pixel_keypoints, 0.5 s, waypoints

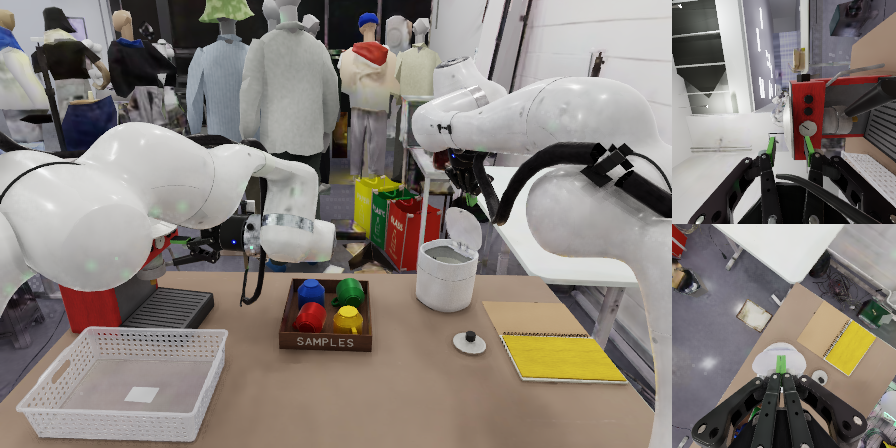R 332 -58 1041, 29 77 57, 56 34 -75, 0. L -343 10 905, -99 -8 13, -2 92 39, 44. Camera 624, 1 -92 -40

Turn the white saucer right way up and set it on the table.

R628413509632473506636475511 L390513500339525499335488502
